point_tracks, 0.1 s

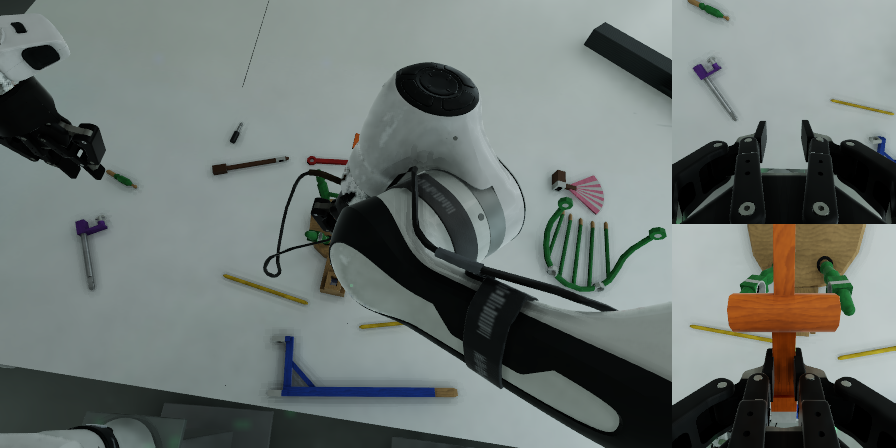R 12 23 603, -21 39 90, 95 29 10, 17. L -373 -80 539, 2 45 89, 100 7 -6, 36. Camera 756, 1 -45 -89
0: (363.7, 206.5, 0.495)
1: (332.9, 234.4, 0.601)
2: (353.9, 240.8, 0.604)
10: (20.4, 110.8, 0.432)
11: (102.5, 171.3, 0.537)
12: (66.3, 168.8, 0.540)

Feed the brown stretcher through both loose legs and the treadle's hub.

0: (339.8, 221.4, 0.523)
1: (331.8, 243.6, 0.637)
2: (343.0, 246.1, 0.636)
10: (16.0, 113.1, 0.425)
11: (98.2, 173.8, 0.531)
12: (60.9, 170.7, 0.533)
